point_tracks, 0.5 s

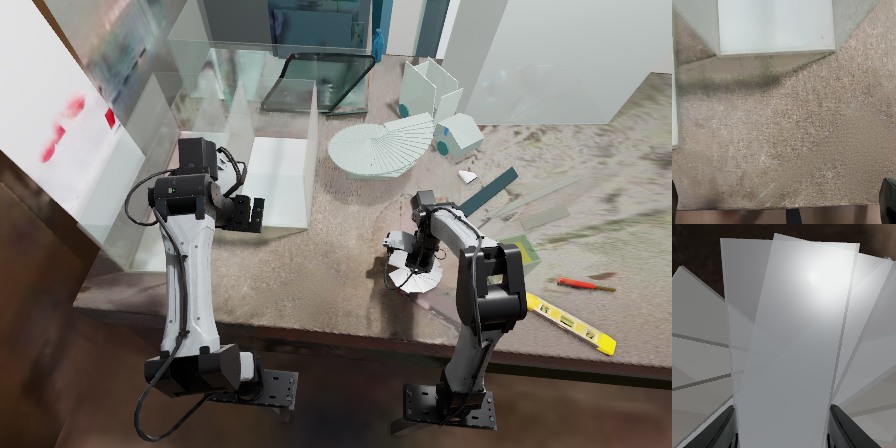R 222 112 1009, -1 54 84, 34 -79 51, 43. L -208 -16 759, 5 10 99, 99 9 -6, 98. Camera 937, 2 -54 -84
0: (426.3, 243.1, 0.908)
1: (414.2, 274.4, 0.993)
2: (419.3, 255.0, 1.025)
10: (213.3, 208.3, 0.640)
11: (263.5, 218.8, 0.756)
12: (207.6, 214.0, 0.763)

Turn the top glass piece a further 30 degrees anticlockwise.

0: (426.3, 243.7, 0.908)
1: (418.8, 279.9, 0.986)
2: (415.0, 250.9, 1.033)
10: (213.3, 208.2, 0.640)
11: (263.5, 218.7, 0.756)
12: (207.6, 213.9, 0.763)
